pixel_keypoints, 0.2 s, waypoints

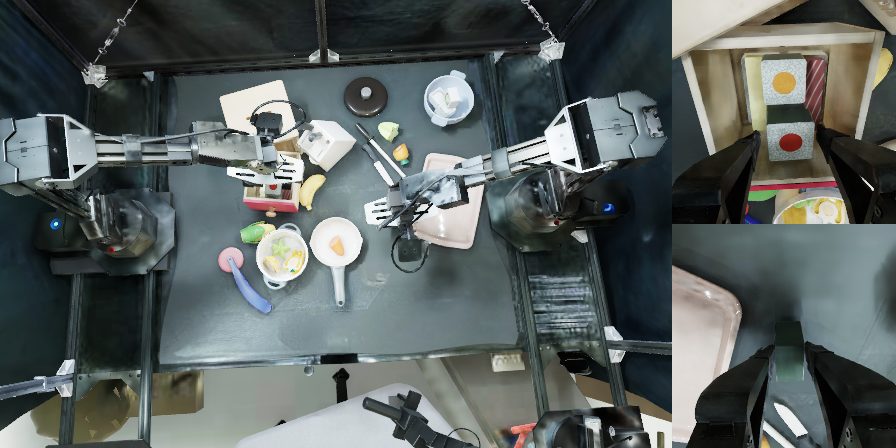R 136 -12 974, 0 23 97, -99 12 -3, 21. L -142 -89 943, 1 14 99, 100 8 -2, 44. Camera 981, -1 -23 -97

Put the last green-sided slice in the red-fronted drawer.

R569465467564487471556489471 L428420500449443500424439500
